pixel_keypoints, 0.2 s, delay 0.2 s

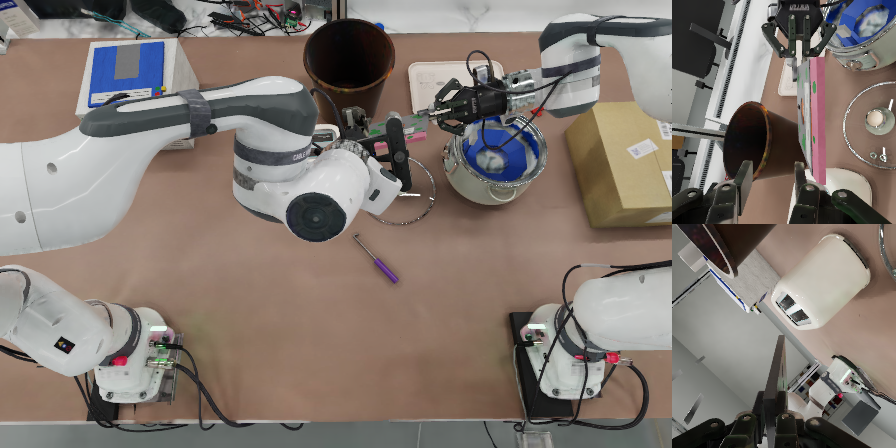R 201 -245 910, -97 20 17, 26 85 46, 10. L 58 -174 768, 25 -49 84, 26 87 43, 35. Camera 1061, -1 -35 -94

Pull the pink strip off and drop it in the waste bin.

R623303483568318486569331481 L517397500533384498527346502
